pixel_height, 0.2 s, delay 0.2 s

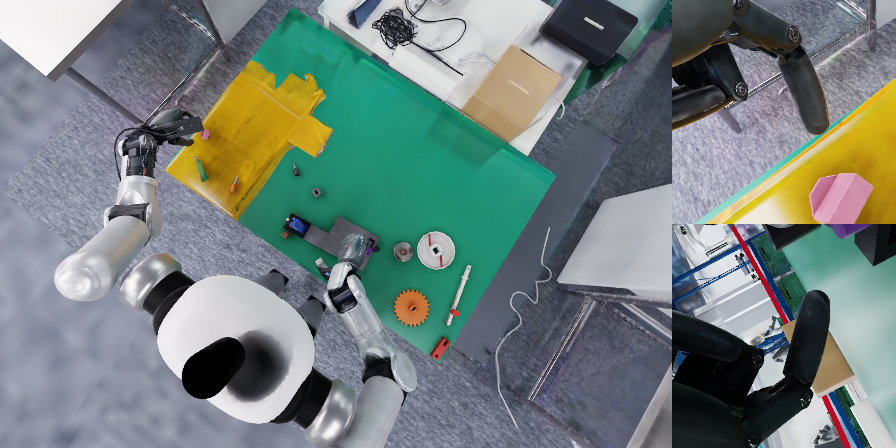R 79 1027 52, 64 77 8, -4 -8 100, 31, tips 77 129 62, 55 131 143, 33 96 74, 11 104 76, -12 113 68. L -485 1036 458, 38 92 -1, -20 8 -98, 54, tips 54 -120 102, 2 -148 153, -10 -96 73, -31 -98 75, -50 -97 68. Camera 1117, 1 99 13, 100 -1 0

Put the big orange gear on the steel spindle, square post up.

R360249118500500500505t500500500i500500500 L193131081500500500503t500500500i500500500
